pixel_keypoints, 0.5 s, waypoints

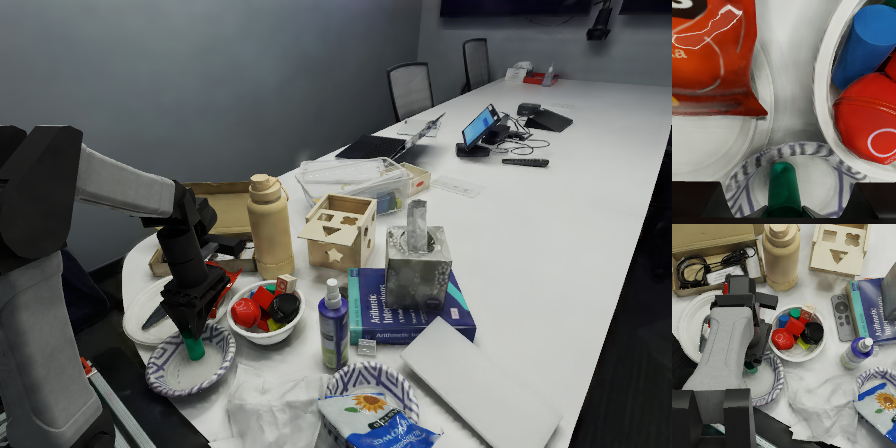R -269 197 634, 7 86 51, 92 13 -36, 26. Camera 558, -3 -85 -52

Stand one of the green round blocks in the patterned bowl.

R334587501347658498362665505
